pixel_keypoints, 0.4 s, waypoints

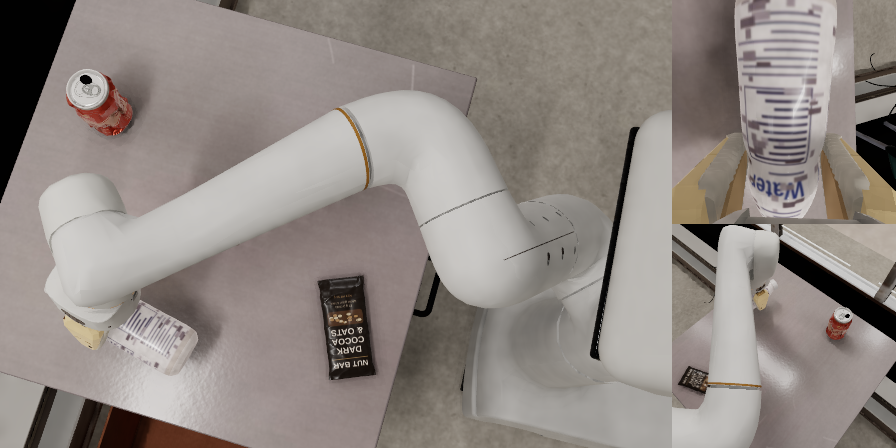R -282 115 993, -14 36 92, -44 81 -38, 59. Camera 1067, 0 -17 -99

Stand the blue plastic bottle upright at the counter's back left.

R266596499287618492270657507
